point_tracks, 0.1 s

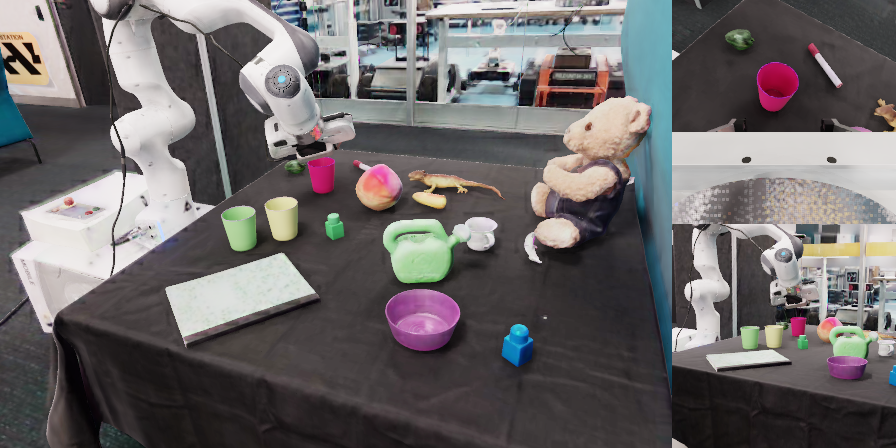R -47 -179 1173, 18 32 93, 97 -24 -10, 80. Camera 538, -7 -88 -46
0: (305.0, 124.8, 1.061)
1: (297.0, 155.1, 1.178)
2: (336.6, 144.7, 1.168)

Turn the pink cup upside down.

0: (296.6, 133.9, 1.087)
1: (294.5, 152.2, 1.214)
2: (332.7, 147.6, 1.188)
